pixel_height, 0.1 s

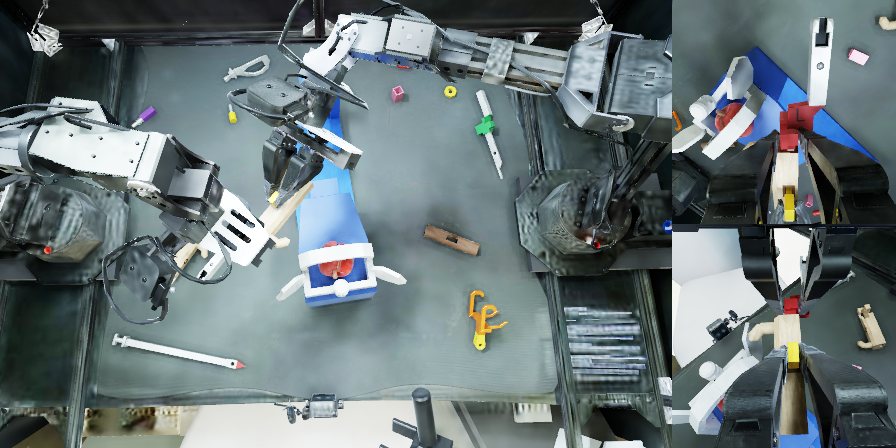R -76 541 177, -46 47 -75, -79 18 59, 7. L -114 560 124, 17 98 -11, -79 20 59, 14. Camera 812, 1 97 25, 100 -1 0

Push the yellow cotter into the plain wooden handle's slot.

R278199263500499500493 L249239252500500500486
